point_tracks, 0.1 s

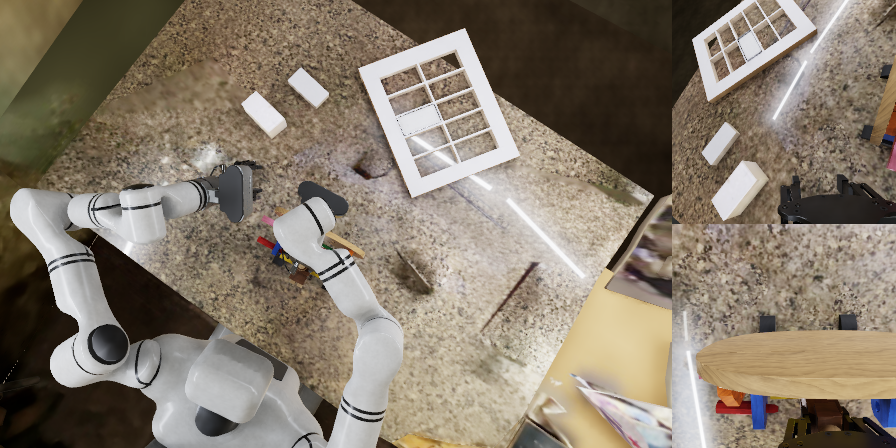R -71 87 1015, -10 28 96, 89 46 -4, 35. L -176 -98 1016, 37 -24 90, -4 96 27, 47. Camera 1163, 1 -11 -99
0: (305.5, 251.5, 0.901)
1: (292.5, 258.0, 1.016)
2: (314.7, 269.6, 1.014)
10: (223.2, 188.4, 0.908)
11: (255.5, 194.3, 1.025)
12: (255.2, 163.9, 1.007)

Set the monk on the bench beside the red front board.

0: (305.8, 250.7, 0.904)
1: (299.9, 261.0, 1.019)
2: (307.9, 265.2, 1.018)
10: (223.3, 188.4, 0.908)
11: (255.6, 194.4, 1.025)
12: (255.3, 163.9, 1.007)
